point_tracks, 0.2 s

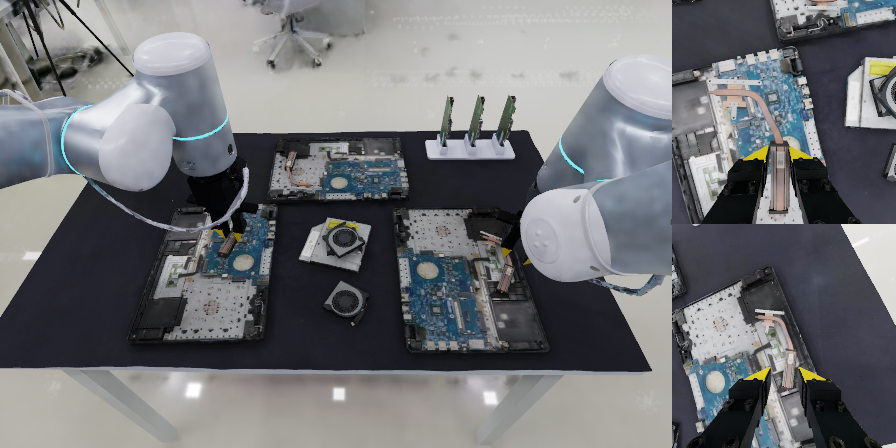R 333 56 729, -3 56 83, 92 35 -20, 30. L -208 21 792, 3 66 75, 97 16 -18, 19. Camera 679, -3 -67 -74
0: (547.7, 217.1, 0.630)
1: (503.3, 249.7, 0.734)
2: (530.6, 259.5, 0.724)
10: (217.2, 190.8, 0.703)
11: (241.3, 236.0, 0.789)
12: (223.2, 232.8, 0.796)

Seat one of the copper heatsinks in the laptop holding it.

0: (543.5, 216.4, 0.636)
1: (502.4, 251.0, 0.739)
2: (530.2, 261.2, 0.726)
10: (233.5, 190.9, 0.706)
11: (251.4, 234.8, 0.794)
12: (241.8, 233.8, 0.796)
